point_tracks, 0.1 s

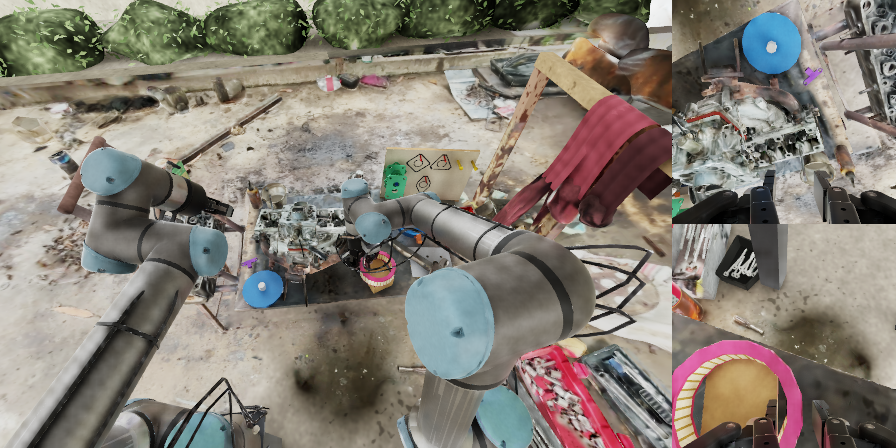R 89 149 954, 12 79 59, -91 33 -25, 32. L -291 -36 744, 20 15 97, -94 -26 24, 35. Camera 924, -2 -63 -77
0: (360.2, 241.5, 0.883)
1: (369.9, 266.1, 0.961)
2: (355.8, 272.0, 0.947)
10: (190.9, 199.3, 0.628)
11: (214.1, 207.5, 0.751)
12: (232.0, 212.7, 0.738)

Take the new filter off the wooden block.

0: (360.4, 243.7, 0.888)
1: (370.0, 268.0, 0.966)
2: (356.1, 273.9, 0.952)
10: (190.8, 199.4, 0.628)
11: (214.0, 207.5, 0.751)
12: (231.9, 212.7, 0.738)
